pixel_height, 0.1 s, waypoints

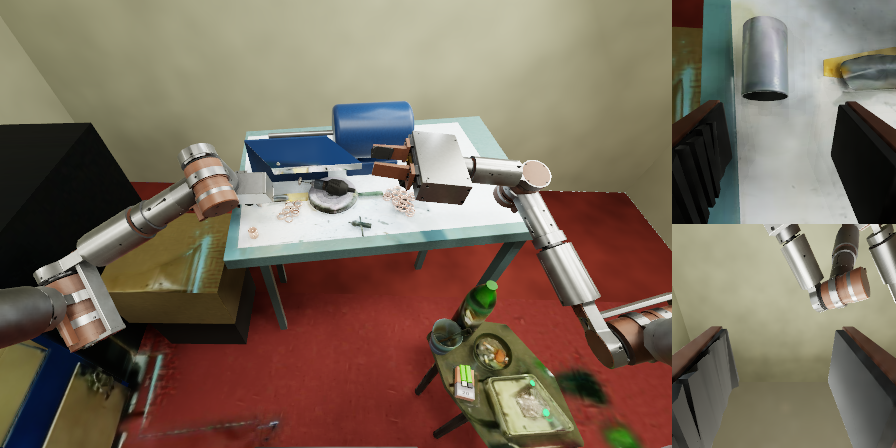R 77 360 457, -99 -9 4, -4 1 -100, 40. L -211 545 539, 0 85 52, 100 -2 3, 44. Base. Head 0 49. Camera 589, 0 76 65, 100 0 0

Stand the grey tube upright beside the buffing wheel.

R380160229500499499499 L246197041514498502501 B500500500 E500499
